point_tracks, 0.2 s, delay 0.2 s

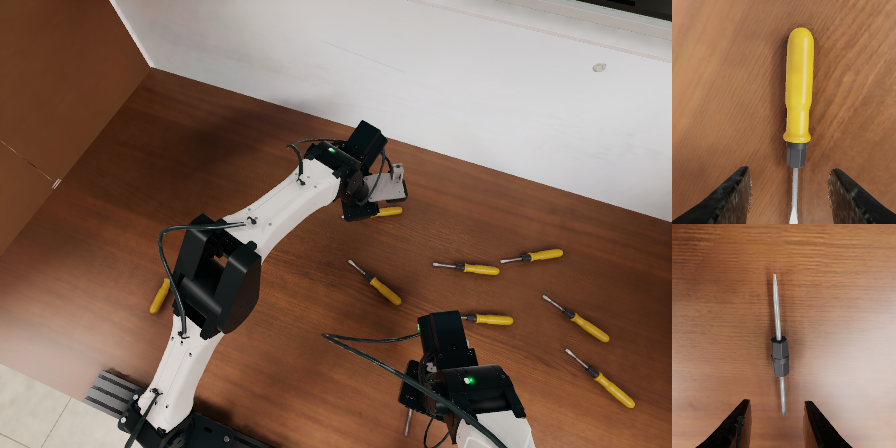R 150 288 621, -1 42 91, 94 32 -14, 25. L 68 -42 795, 33 21 92, 15 95 -27, 39. Camera 771, 0 -41 -91
0: (443.2, 393.2, 0.512)
1: (411.1, 387.8, 0.624)
2: (436.7, 398.0, 0.618)
10: (351.1, 187.9, 0.684)
11: (369.4, 217.4, 0.787)
12: (364.7, 192.1, 0.803)

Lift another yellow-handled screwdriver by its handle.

0: (443.2, 393.2, 0.512)
1: (411.1, 387.9, 0.624)
2: (436.9, 398.1, 0.618)
10: (355.7, 187.9, 0.679)
11: (374.6, 218.0, 0.780)
12: (370.4, 192.1, 0.796)
